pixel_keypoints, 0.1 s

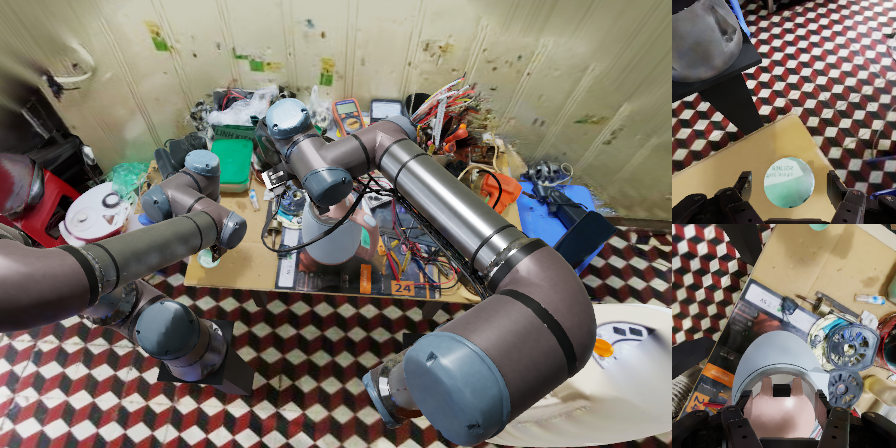R -46 -60 961, 13 40 91, -41 -81 41, 63. L -367 77 1111, -21 71 68, -83 -49 26, 75. Camera 1069, 2 -49 -87

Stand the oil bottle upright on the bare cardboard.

R478419503493481500479438504 L369496500356527501384555499
